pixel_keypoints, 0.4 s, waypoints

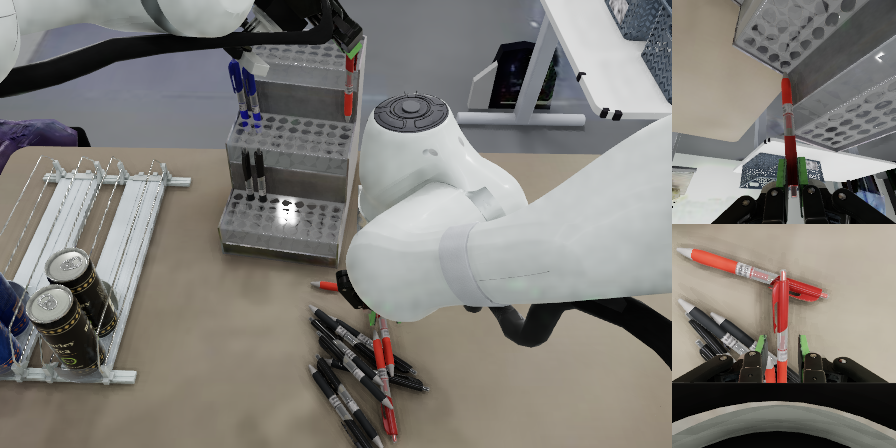R 68 121 787, -2 65 76, 99 -8 9, 29. L 19 -234 759, 46 27 85, -58 -63 52, 11. Camera 719, 2 -65 -76

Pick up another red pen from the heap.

R556562513533640512565637512 L468165515509239510517251518
